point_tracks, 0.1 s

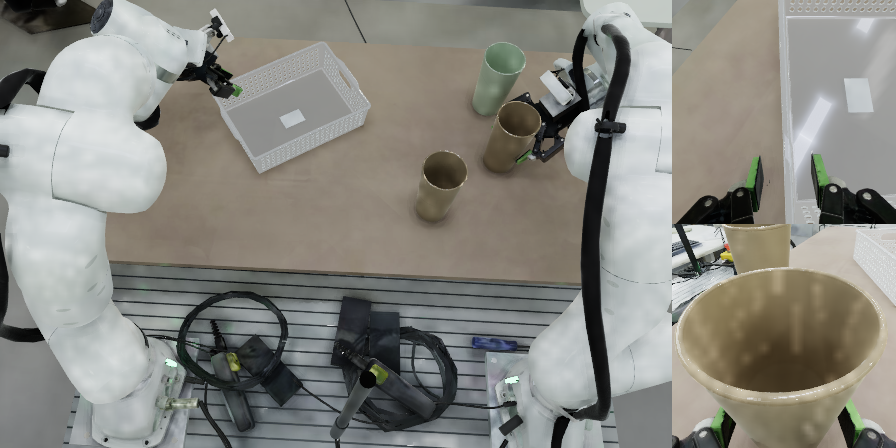R 357 -165 1261, -82 54 19, -45 -81 37, 83. L -231 -310 1312, 51 14 85, 50 75 -42, 46. Camera 1123, 2 -43 -90
0: (553.8, 113.9, 1.238)
1: (517.5, 165.3, 1.242)
2: (490.5, 128.4, 1.280)
10: (193.0, 64.4, 1.210)
11: (238.1, 94.1, 1.298)
12: (225.4, 74.7, 1.326)

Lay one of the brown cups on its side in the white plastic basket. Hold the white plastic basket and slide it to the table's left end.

0: (552.4, 115.1, 1.239)
1: (510.6, 158.8, 1.251)
2: (494.3, 136.3, 1.274)
10: (193.2, 64.1, 1.212)
11: (234.3, 87.8, 1.308)
12: (229.3, 80.2, 1.319)
